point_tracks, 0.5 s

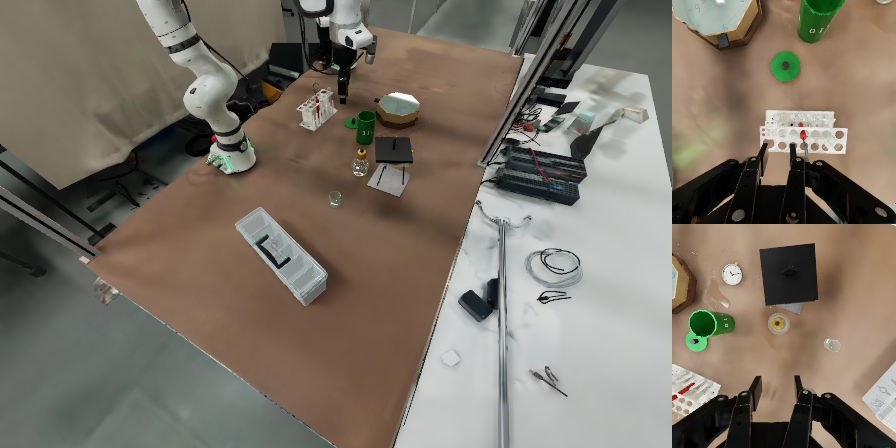R 27 -435 913, 1 57 82, -13 82 -56, 44. L -41 -743 1246, 2 57 82, -55 69 -46, 30. Camera 857, -2 -57 -82
0: (344.4, 59.1, 0.814)
1: (345.0, 91.8, 0.931)
2: (342.9, 102.2, 0.895)
10: (325.9, 35.3, 1.147)
11: (324.1, 67.1, 1.234)
12: (330.2, 62.6, 1.257)

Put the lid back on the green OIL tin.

0: (349.8, 28.2, 0.842)
1: (347.2, 63.9, 0.958)
2: (350.3, 72.7, 0.922)
10: (348.4, 20.2, 1.164)
11: (344.2, 52.3, 1.253)
12: (351.4, 48.7, 1.273)
